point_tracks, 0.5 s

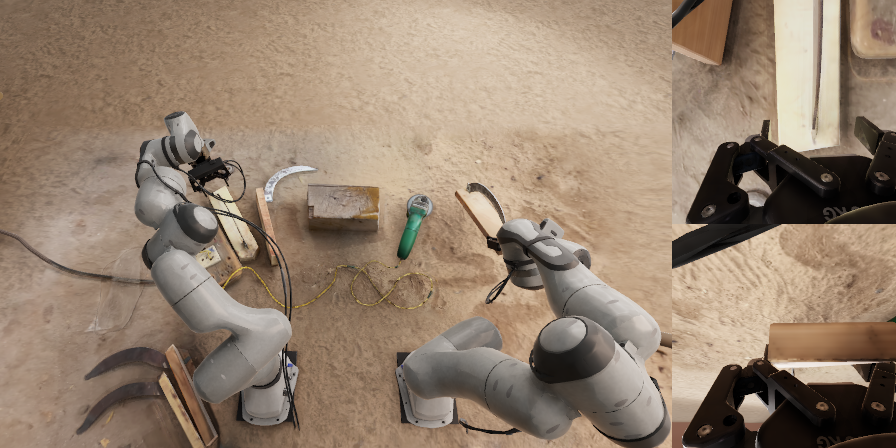R 549 42 1165, -10 -15 98, -98 18 -8, 82. L -474 -132 1394, 16 66 73, -86 46 -23, 88. Camera 1220, -2 -49 -87
0: (522.9, 243.8, 1.047)
1: (514.6, 233.8, 1.169)
2: (485.9, 239.4, 1.162)
10: (204.2, 167.5, 1.306)
11: (204.7, 196.9, 1.382)
12: (229.9, 185.0, 1.406)

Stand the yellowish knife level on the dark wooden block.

0: (516.3, 257.8, 1.095)
1: (503.3, 246.1, 1.214)
2: (486.7, 249.3, 1.209)
10: (203.2, 178.6, 1.333)
11: (207.9, 205.9, 1.417)
12: (231.1, 192.4, 1.430)
